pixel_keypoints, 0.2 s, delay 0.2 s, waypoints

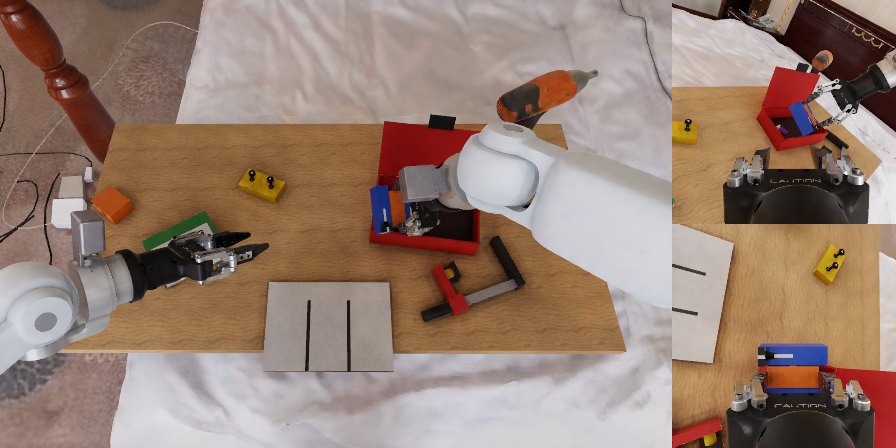R 104 -27 855, -29 13 95, -9 -99 11, 60. L -124 26 744, 76 -22 61, 64 30 -70, 52. Camera 987, -1 -50 -87

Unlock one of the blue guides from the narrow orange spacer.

R581477477544512482541453471 L379549513467529506439507512
